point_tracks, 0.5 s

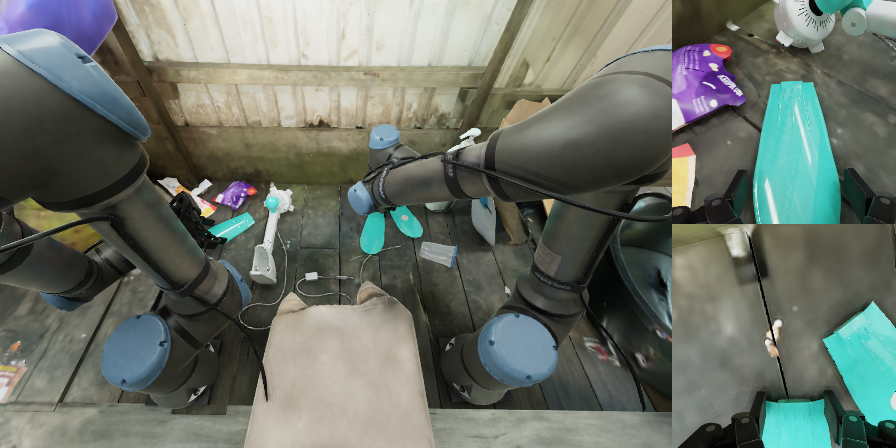R 139 -39 959, 7 58 81, 97 15 -18, 53. L -369 25 893, 45 15 88, 63 64 -43, 83. Camera 765, 1 -59 -81
0: (378.9, 188.5, 0.861)
1: (366.3, 211.1, 0.965)
2: (387.7, 214.0, 0.952)
10: (183.8, 226.8, 0.787)
11: (226.6, 242.9, 0.870)
12: (211.9, 221.6, 0.915)

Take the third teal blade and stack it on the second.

0: (375.4, 171.2, 0.799)
1: (364.4, 197.1, 0.903)
2: (382.9, 200.8, 0.889)
10: (179.4, 219.6, 0.759)
11: (224.6, 237.5, 0.841)
12: (208.7, 214.8, 0.887)
